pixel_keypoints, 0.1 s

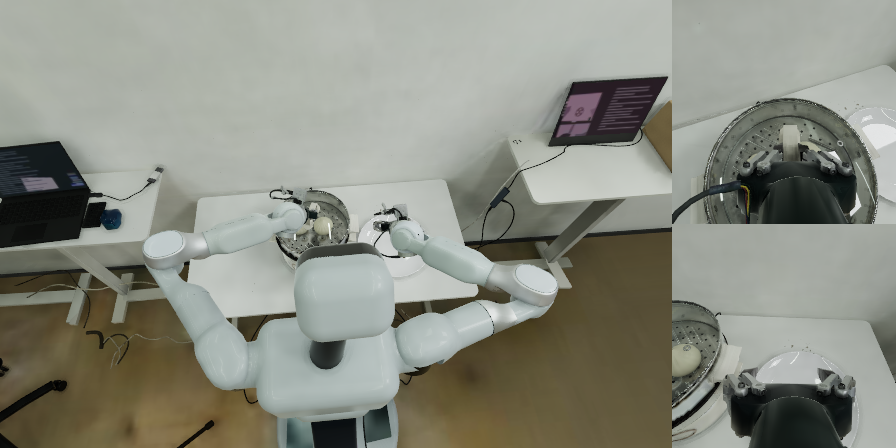R 196 -11 1397, -5 -18 98, 100 -8 4, 90. L -93 -49 1419, 18 -11 98, 95 26 -15, 22. Camera 1461, -2 -52 -86

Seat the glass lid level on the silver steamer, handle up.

R559505500537498500569494500 L467490504478485504473483502
